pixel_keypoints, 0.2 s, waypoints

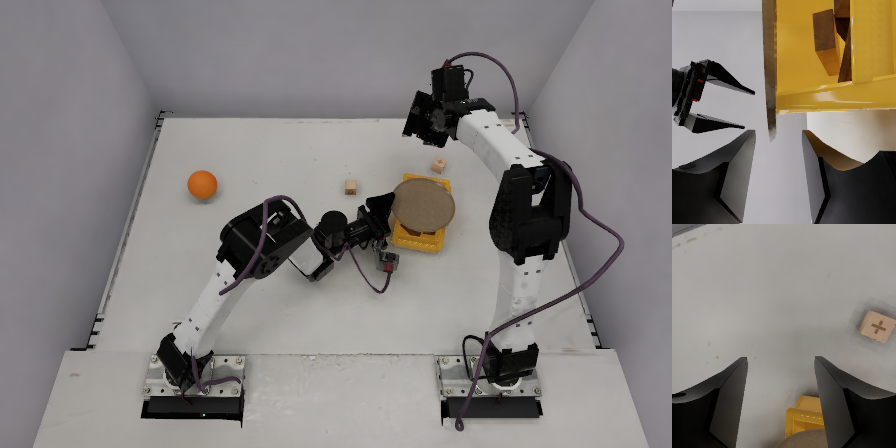R 202 -222 962, -11 -22 97, 95 28 17, 55. L 132 -50 936, 89 -38 24, -2 51 86, 41. Camera 870, 0 -49 -87

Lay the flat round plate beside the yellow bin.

R596369500565361499594378500 L515496499555476497559459504
